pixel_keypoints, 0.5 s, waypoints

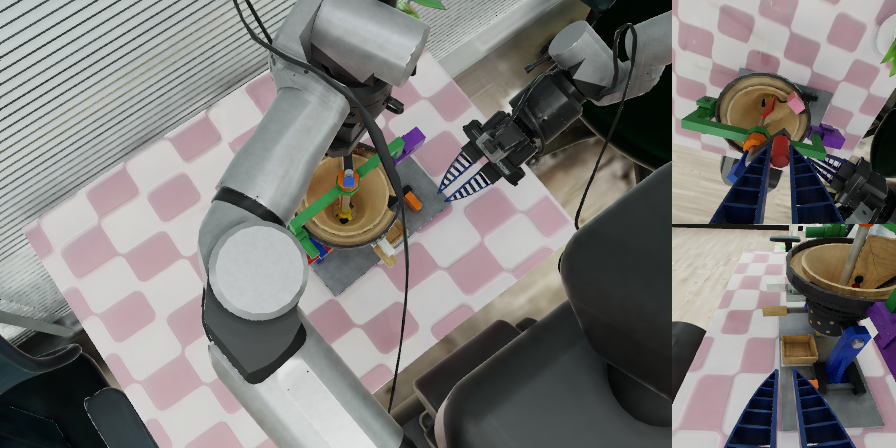R 184 -52 1048, -69 64 35, -62 -76 16, 14. L 18 -119 882, -1 24 97, 55 -81 20, 17. Camera 1120, 0 -25 -97

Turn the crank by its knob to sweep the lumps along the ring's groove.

R668379500619466500604439501 L525318500525364498518381502
